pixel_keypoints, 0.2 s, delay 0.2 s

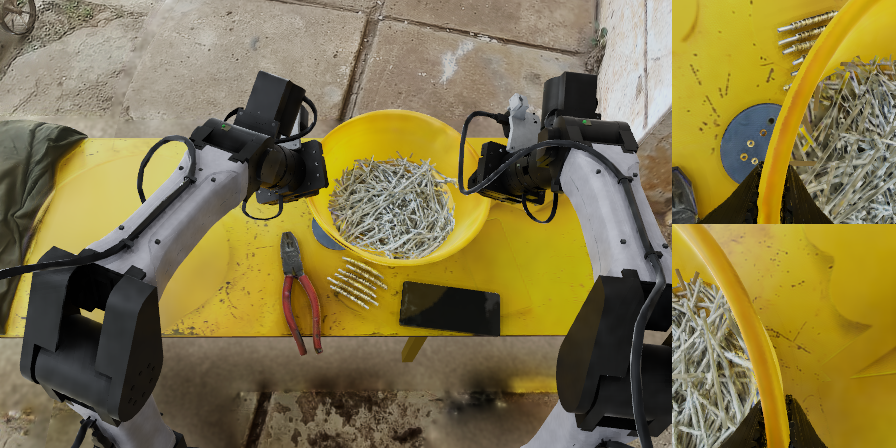R 206 -60 845, -38 8 92, 91 22 35, 10. L -32 -61 846, 37 8 92, 91 -22 -35, 9. Camera 854, 0 -42 -91

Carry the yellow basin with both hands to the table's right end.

R749395477678407482689411478 L485393476523405482510411479
